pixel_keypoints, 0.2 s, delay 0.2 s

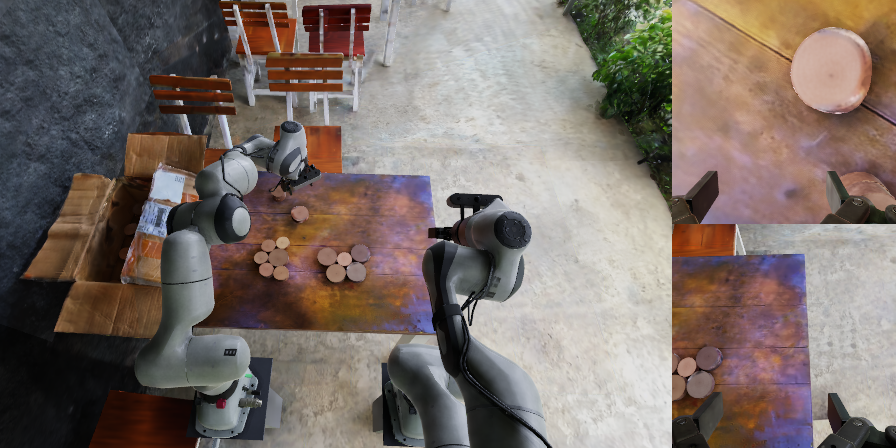R 317 30 1019, 1 5 100, 100 4 -1, 88. L -144 -141 1510, -1 50 86, -86 43 -26, 88. Camera 1277, 1 -50 -86

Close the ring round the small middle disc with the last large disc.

R630514500594515500636517500 L461428478450462480475448478
